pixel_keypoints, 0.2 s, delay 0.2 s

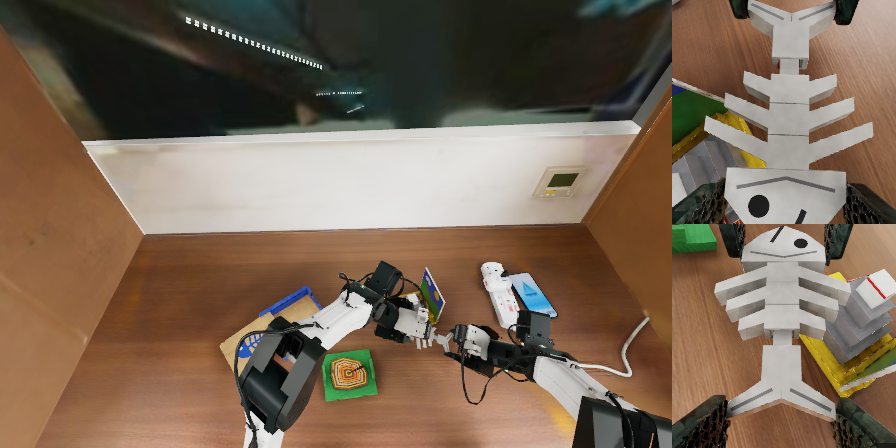R 292 296 797, -65 7 76, 33 -87 37, 47. L 189 266 821, 66 49 56, -34 87 -36, 51. Camera 882, -3 -69 -72

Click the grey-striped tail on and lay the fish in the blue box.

R663693503610693503615659499 L546631500571673501577638497
